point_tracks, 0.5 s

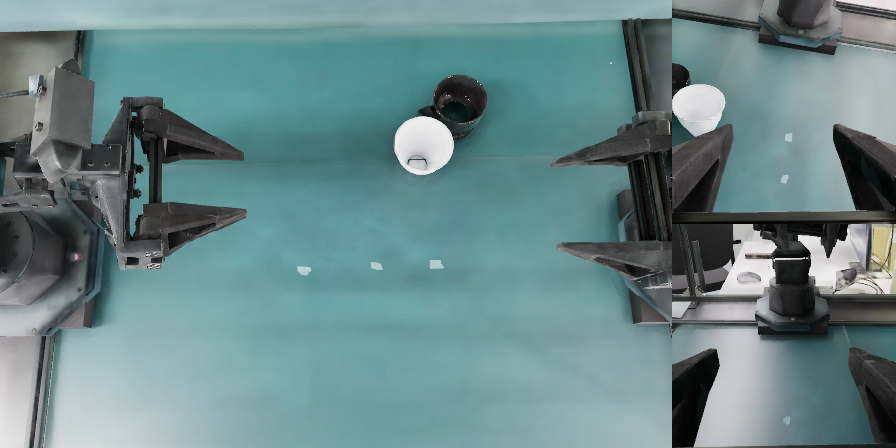R 207 -18 512, -100 3 0, -3 -97 24, 69. L -95 -39 540, 96 0 26, 11 91 -39, 54. Camera 811, -2 -26 -97
0: (709.2, 198.4, 0.511)
1: (578.6, 252.9, 0.501)
2: (565.7, 155.2, 0.522)
10: (93.3, 179.5, 0.508)
11: (234.5, 218.1, 0.525)
12: (231.2, 147.1, 0.554)

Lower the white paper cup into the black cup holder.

0: (709.0, 198.5, 0.512)
1: (578.5, 252.9, 0.501)
2: (565.6, 155.3, 0.522)
10: (163.9, 141.7, 0.492)
11: (300.8, 181.1, 0.534)
12: (288.5, 127.8, 0.563)
